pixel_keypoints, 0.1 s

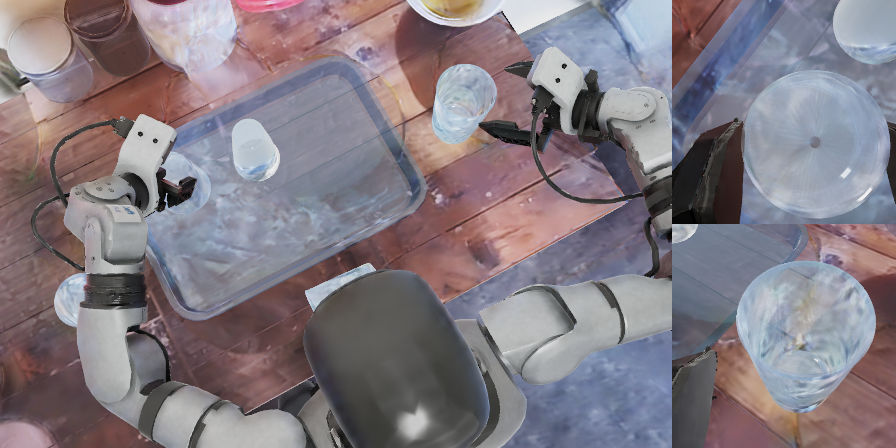R 210 -161 913, -78 -23 59, 43 -87 23, 79. L -214 -66 935, 27 -30 91, 90 41 -13, 55. Camera 991, -1 -25 -97

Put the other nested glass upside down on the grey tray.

R753334507645365506676266508 L289464503349434506327417500
